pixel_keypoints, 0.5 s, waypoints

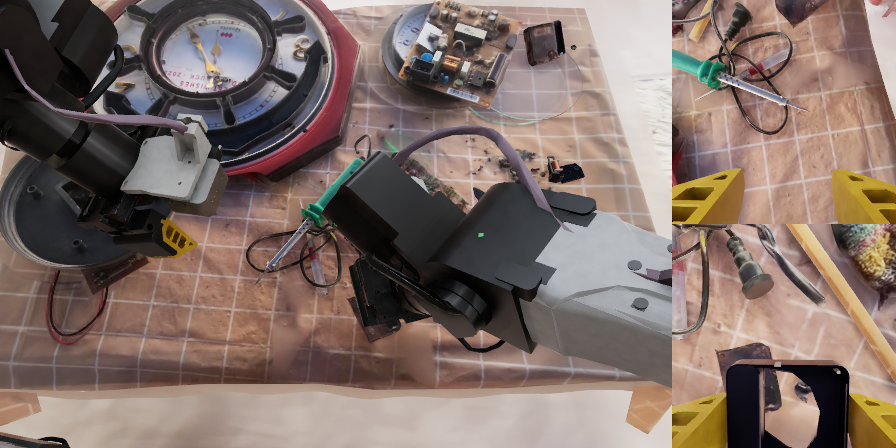R 72 63 507, -5 14 99, 97 -24 8, 56. L -142 -5 472, 53 47 71, -23 88 -42, 44. Camera 556, -2 -43 -90

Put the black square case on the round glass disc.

R605554458540566470606545469 L252387500348532502369454498
